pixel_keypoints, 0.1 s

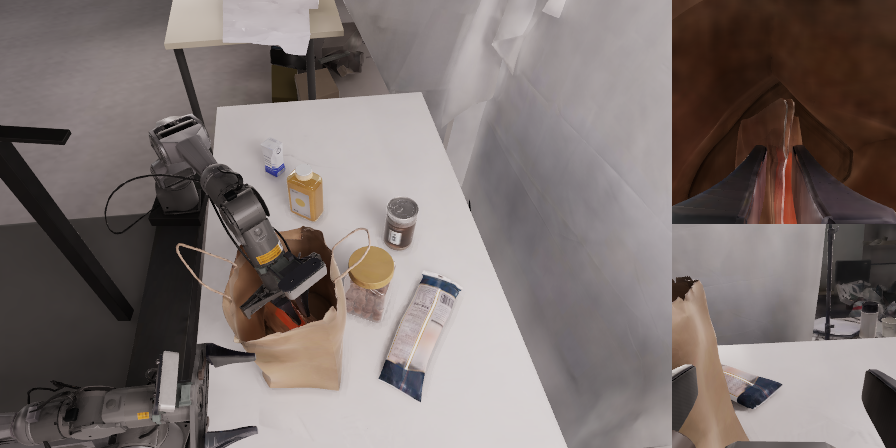R -135 257 675, 99 -8 11, 13 82 -56, 100. L -67 162 799, 35 82 45, -75 54 -39, 13. Camera 902, 0 -63 -77

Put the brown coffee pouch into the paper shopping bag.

L436557500450650494476619507
